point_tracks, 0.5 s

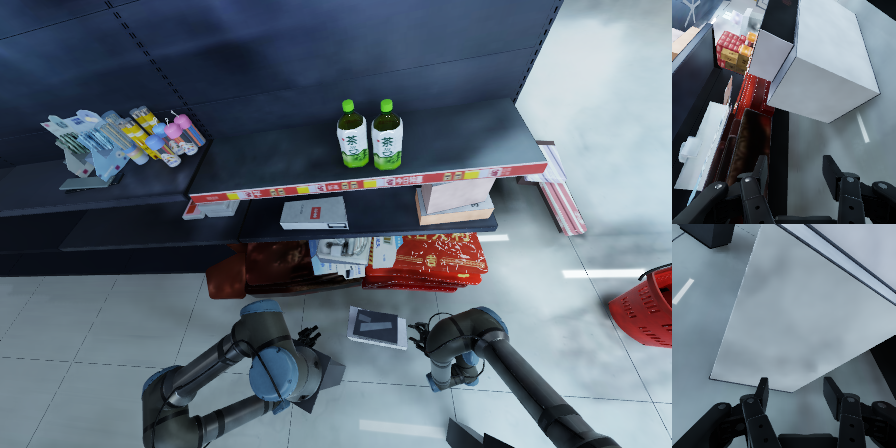R 391 568 1250, -62 3 79, -3 -100 2, 61. L -96 562 1252, 78 -45 42, 19 82 53, 60. Camera 1493, -19 -51 -84
0: (431.7, 340.2, 1.156)
1: (410.6, 339.9, 1.249)
2: (410.1, 324.4, 1.251)
10: (298.3, 346.2, 1.201)
11: (319.5, 335.2, 1.273)
12: (316.0, 326.3, 1.230)

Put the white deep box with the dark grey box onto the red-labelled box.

0: (426.9, 339.2, 1.175)
1: (406.5, 339.3, 1.268)
2: (405.8, 324.1, 1.270)
10: (299.8, 346.6, 1.222)
11: (320.6, 335.8, 1.294)
12: (317.1, 327.1, 1.251)
